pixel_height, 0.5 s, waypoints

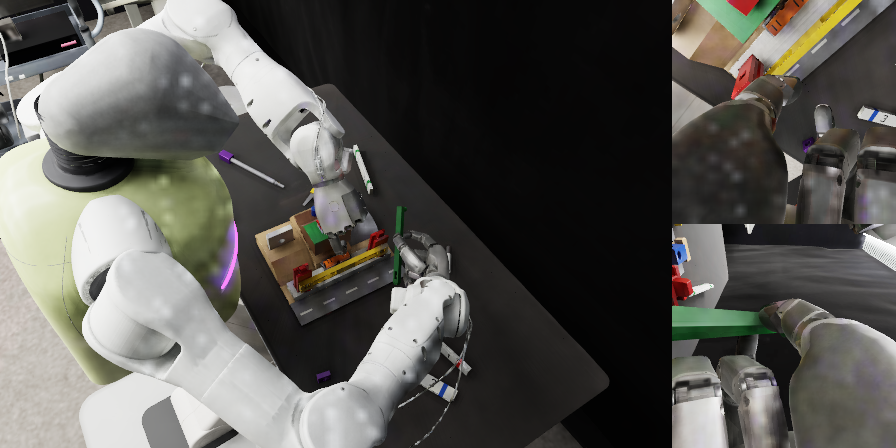R 136 827 597, -63 14 77, -65 -64 -42, 9, tips -38 -84 195, -35 -99 194, -20 -74 103, 1 -77 96, 20 -84 87. L 7 825 590, 19 96 19, 48 8 -87, 22, tips -44 77 198, -41 107 197, -20 74 102, 0 76 96, 18 82 86. Camera 1023, 0 80 60, 100 0 0

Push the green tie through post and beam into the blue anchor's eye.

R400235196500500500491 L358246225469483490503t500500500i500500500
